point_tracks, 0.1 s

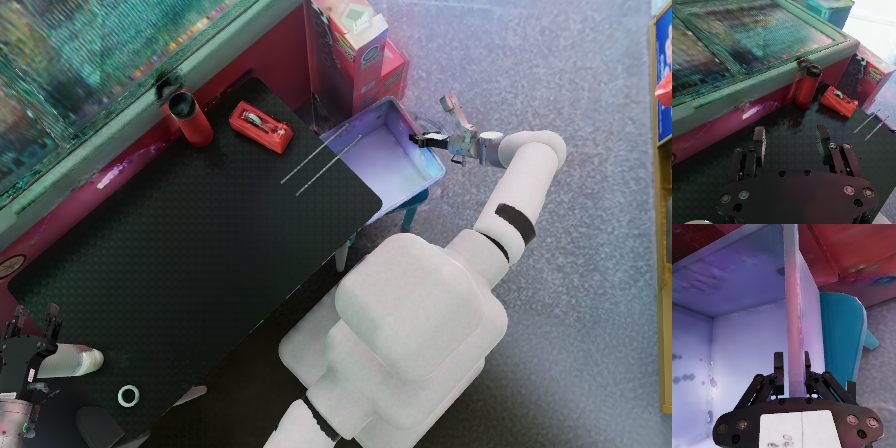R 231 -255 1621, -68 -25 69, 73 -35 59, 13. L -477 145 882, -1 -86 50, 98 -11 -17, 47. Camera 1316, 0 -24 -97
0: (449.0, 142.9, 1.539)
1: (411.5, 138.0, 1.611)
2: (418.8, 135.1, 1.631)
10: (14.2, 391.8, 0.822)
11: (54.5, 313.3, 0.876)
12: (17.1, 316.8, 0.888)

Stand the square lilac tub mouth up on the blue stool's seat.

0: (448.4, 143.9, 1.546)
1: (412.6, 138.5, 1.622)
2: (417.0, 136.8, 1.634)
10: (14.0, 391.8, 0.822)
11: (54.8, 313.3, 0.876)
12: (16.7, 316.8, 0.888)
